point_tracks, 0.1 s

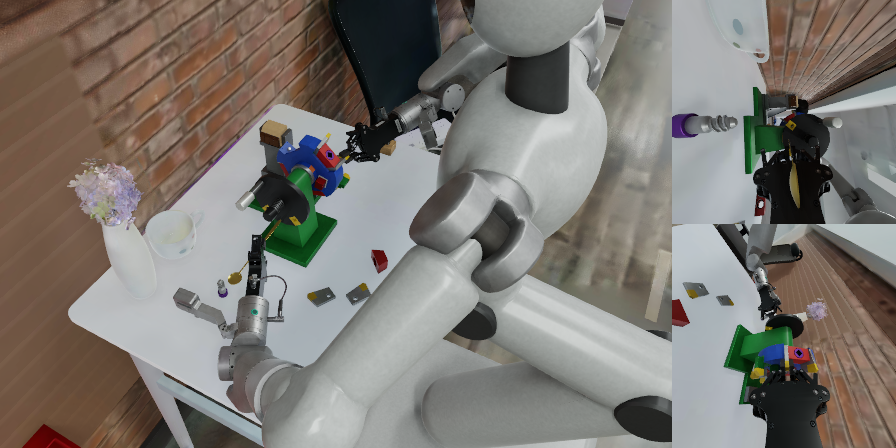R 23 -141 1221, -81 55 -21, -37 -75 -55, 7. L -150 41 1170, 2 -78 63, -4 -63 -78, 2. Camera 983, 0 -68 -73
0: (392.4, 126.3, 1.247)
1: (349.2, 161.2, 1.229)
2: (344.6, 150.6, 1.214)
10: (254.2, 295.9, 1.094)
11: (259.7, 241.0, 1.161)
12: (261.2, 247.7, 1.179)

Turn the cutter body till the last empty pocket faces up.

0: (394.4, 133.2, 1.258)
1: (349.5, 163.7, 1.234)
2: (347.1, 155.9, 1.222)
10: (254.3, 295.9, 1.094)
11: (259.7, 241.4, 1.162)
12: (261.1, 247.4, 1.178)
